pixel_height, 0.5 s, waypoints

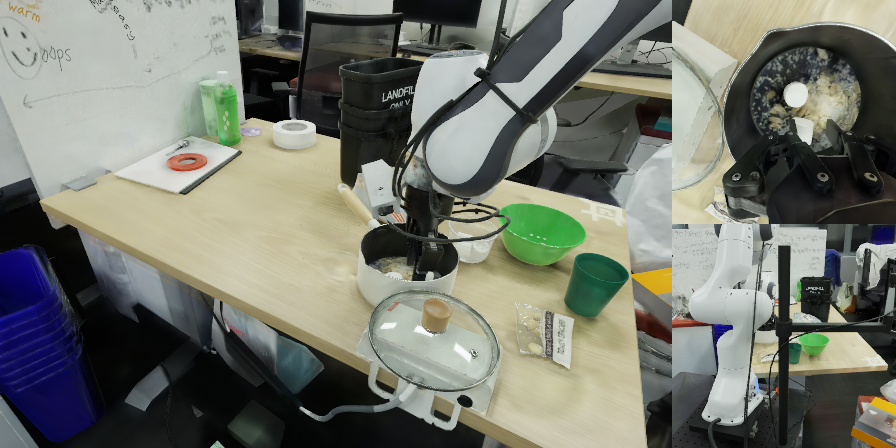R 154 427 529, 0 100 0, -4 0 100, 43. Camera 465, 2 54 84, 100 -4 0

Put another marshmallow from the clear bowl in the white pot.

R428214149499500499499
